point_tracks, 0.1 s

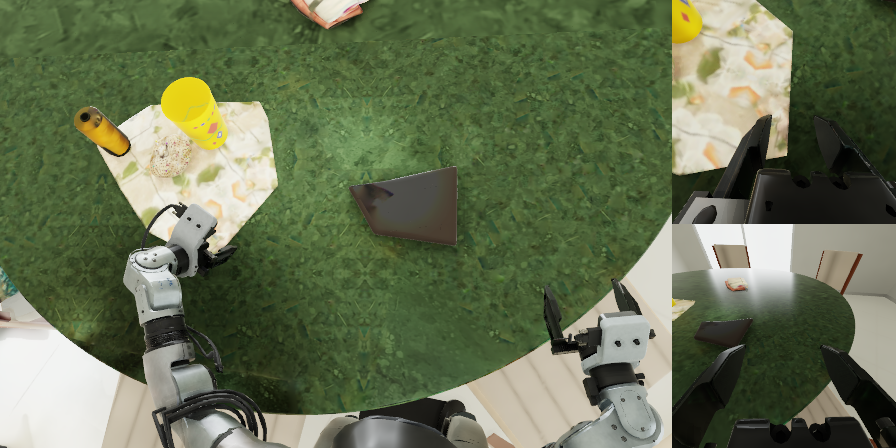R 332 89 678, -5 -84 54, 99 -11 -7, 82. L -201 31 889, 47 -24 85, 78 56 -28, 46. Camera 866, -11 -29 -95
0: (614.2, 380.3, 0.613)
1: (544.1, 294.2, 0.681)
2: (621.6, 286.8, 0.675)
10: (171.0, 261.9, 0.787)
11: (235.6, 252.1, 0.880)
12: (208.7, 230.8, 0.899)

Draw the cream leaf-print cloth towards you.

0: (614.3, 380.3, 0.613)
1: (544.2, 294.1, 0.681)
2: (621.8, 286.8, 0.675)
10: (166.0, 263.9, 0.787)
11: (230.3, 253.3, 0.881)
12: (203.5, 232.7, 0.898)
